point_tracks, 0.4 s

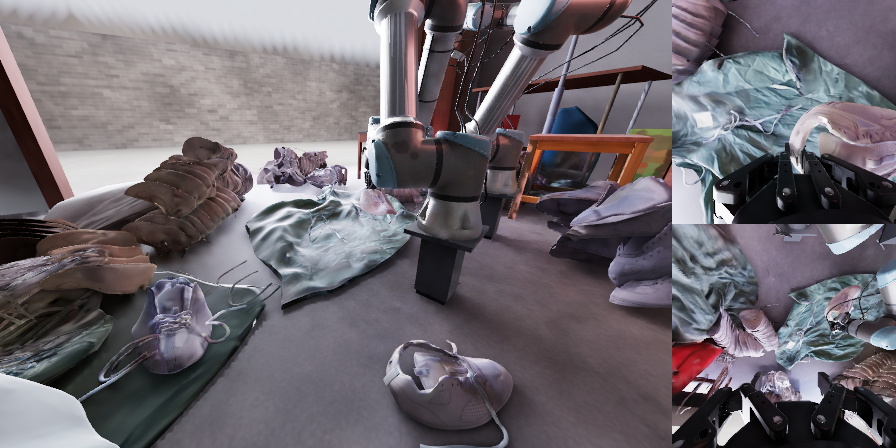R 406 -632 1100, -36 71 60, -67 25 -70, 87. L 154 -147 1103, -5 85 53, 22 52 -82, 17. Camera 449, -1 -93 -38
0: (439.7, 58.6, 1.027)
1: (428.2, 89.5, 1.137)
2: (418.6, 86.1, 1.063)
10: (372.6, 167.3, 1.040)
11: (370.5, 194.1, 1.088)
12: (367.9, 190.8, 1.118)

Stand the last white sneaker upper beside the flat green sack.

10: (372.8, 165.1, 1.032)
11: (369.9, 191.3, 1.089)
12: (368.5, 189.4, 1.106)
